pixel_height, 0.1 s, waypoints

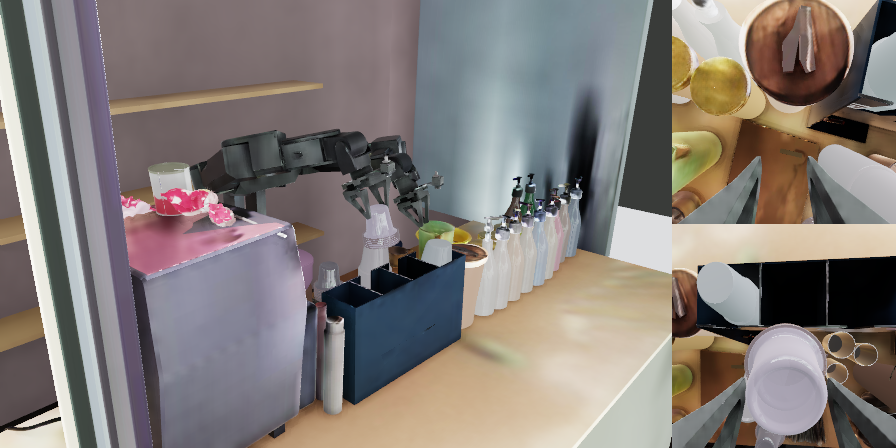R 99 468 1381, 37 90 -24, -70 10 -71, 62. L 240 557 1547, 40 88 -25, -52 -1 -86, 35. Base. Camera 829, 0 34 94, 100 0 0

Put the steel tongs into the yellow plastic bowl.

R376210362500500500496 L422221273500501500501 B510501500
